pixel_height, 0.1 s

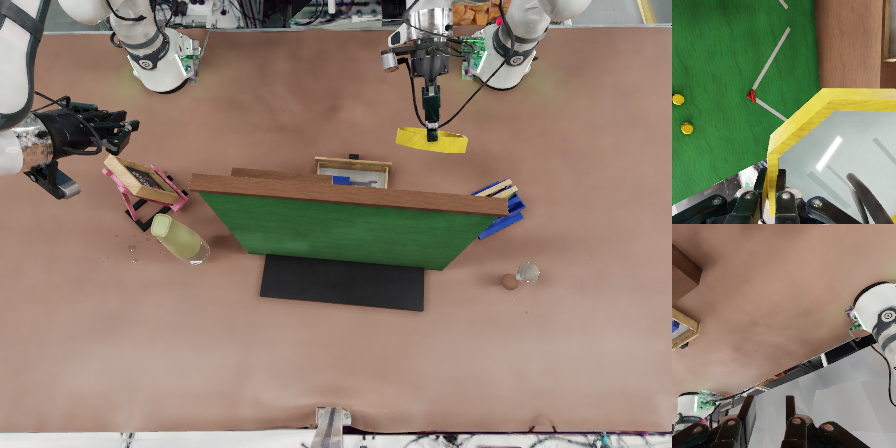R -413 647 444, 35 68 64, -81 -13 57, 26. L 189 716 450, 9 59 -80, 19 78 60, 8. Camera 1042, -1 94 34, 100 2 0

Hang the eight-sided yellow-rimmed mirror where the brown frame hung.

R126120395 L423143375459492512492
